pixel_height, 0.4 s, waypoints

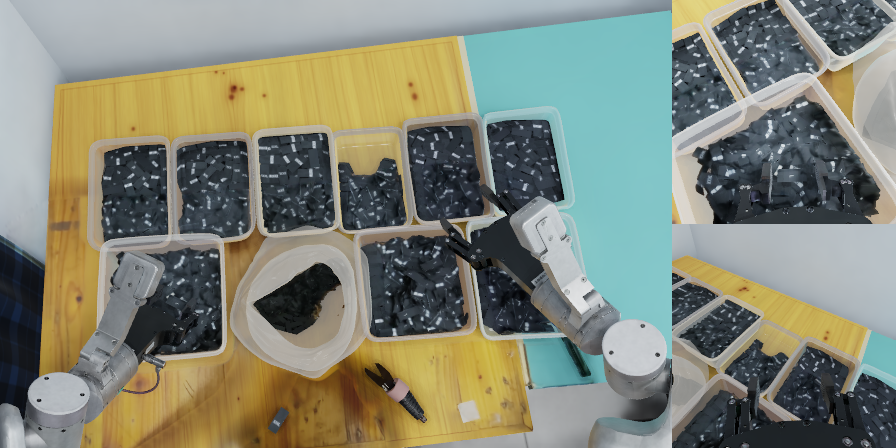R 166 837 269, -54 39 75, 77 -12 62, 58. L -221 949 179, 26 73 63, 92 1 -39, 42. Camera 1020, 0 96 29, 100 0 0

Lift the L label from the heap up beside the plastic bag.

R471213184500500500499 L176306041496500501500
